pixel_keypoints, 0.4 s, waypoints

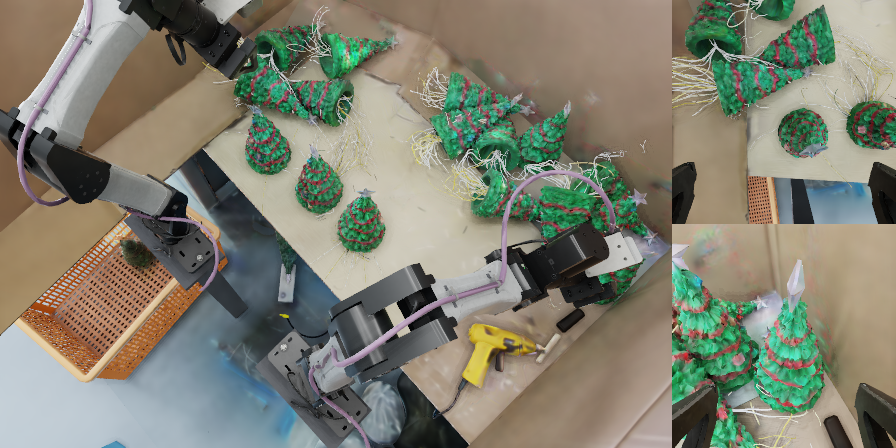R 448 67 843, 83 -3 55, 26 90 -34, 72. L -174 -296 839, 32 1 95, 70 67 -24, 90. Camera 989, 0 -36 -93

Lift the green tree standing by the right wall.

R743572566776527547798594550
